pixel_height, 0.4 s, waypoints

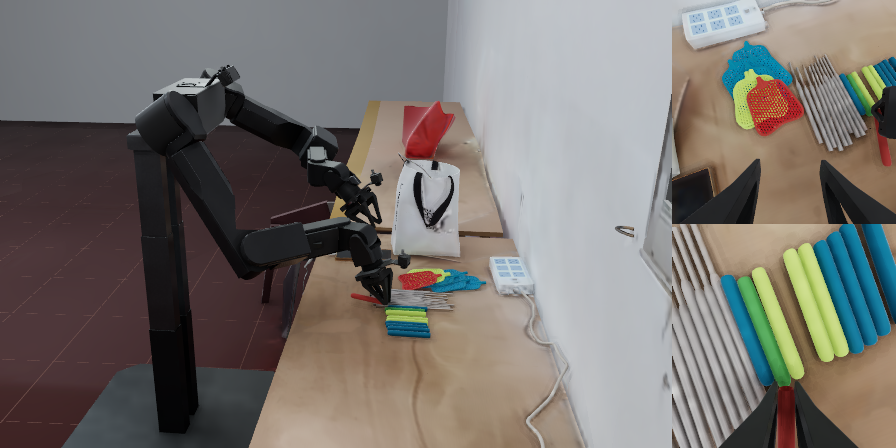R 126 784 1590, 35 92 -19, -46 0 -89, 13. L 107 648 1791, 63 72 -31, -43 0 -90, 45. Camera 821, 0 34 94, 100 0 0

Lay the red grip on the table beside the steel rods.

R370295038500510499496 L375222173500500500501
